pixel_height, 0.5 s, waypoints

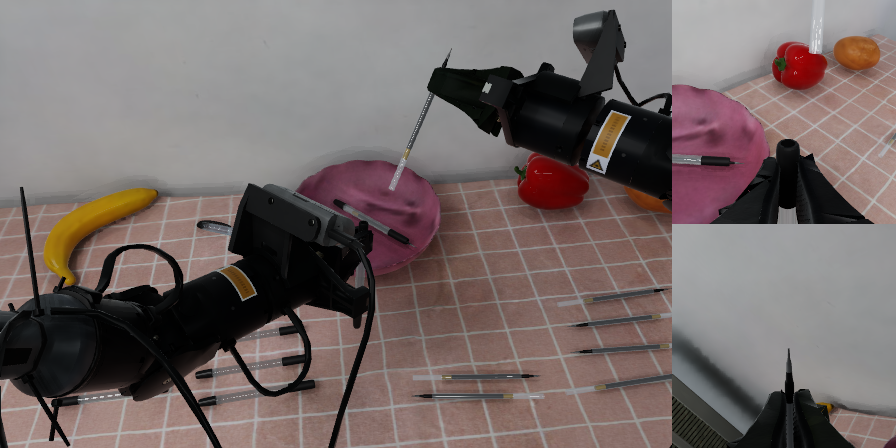R 81 276 441, -77 0 64, 49 65 59, 4. L -7 398 369, 70 28 66, 71 -14 -69, 8. Camera 557, -5 71 70, 100 7 0

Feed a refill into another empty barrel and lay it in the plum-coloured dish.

R438082288504498502496 L369216183514507496492
